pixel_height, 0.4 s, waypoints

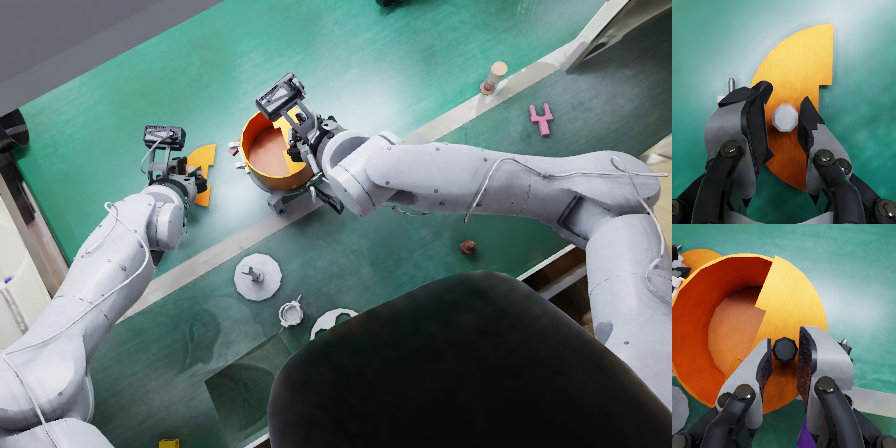R -64 828 326, -47 71 53, 75 0 66, 17. L -291 1009 308, 5 79 61, 100 -1 -7, 17. Camera 1037, 0 98 19, 100 0 0

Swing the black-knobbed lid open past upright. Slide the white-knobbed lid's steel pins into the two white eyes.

R298130209500500500493 L186164092502496485486
